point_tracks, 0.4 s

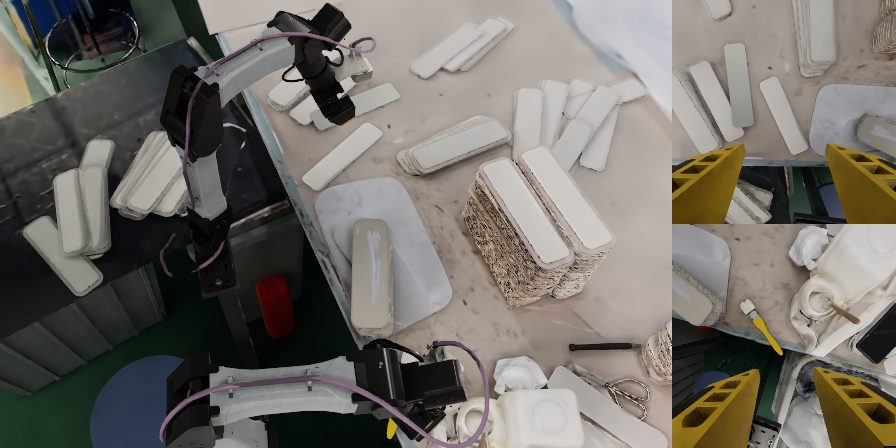R 125 290 1038, 28 32 90, 65 64 -42, 53. L 3 -257 1362, 35 36 86, 40 78 -49, 82. Camera 1225, 0 -52 -85
0: (398.9, 397.5, 0.929)
1: (397.5, 386.5, 1.054)
2: (429.0, 420.6, 1.022)
10: (315.9, 70.9, 1.258)
11: (347.1, 119.7, 1.337)
12: (328.0, 86.9, 1.386)

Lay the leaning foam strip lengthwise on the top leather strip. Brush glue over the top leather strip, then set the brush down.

0: (400.7, 395.8, 0.965)
1: (394.9, 388.0, 1.087)
2: (423.9, 409.1, 1.068)
10: (323.2, 66.7, 1.315)
11: (352.3, 113.4, 1.395)
12: (333.1, 83.4, 1.443)
